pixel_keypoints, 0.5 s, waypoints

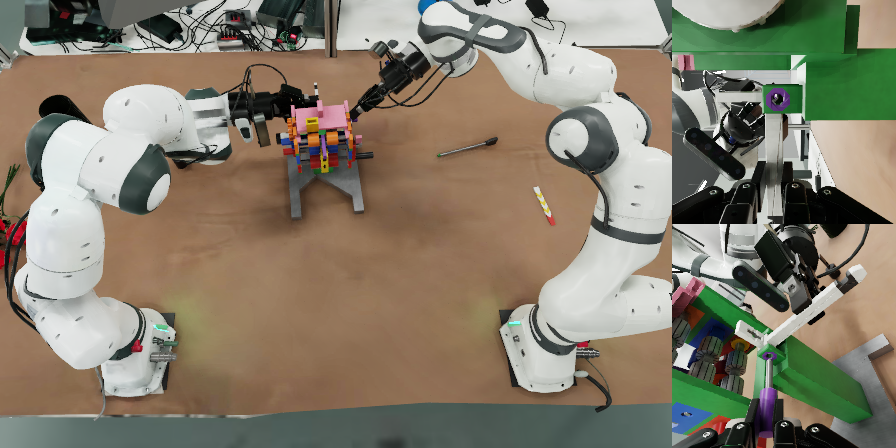R 47 -290 1129, -76 63 19, -7 -36 93, 15. L -60 -329 1151, 99 -9 8, -3 40 92, 14. Camera 1172, 0 -39 -92

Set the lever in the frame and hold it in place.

R553290500518338506518337494 L434325504478323498478315508
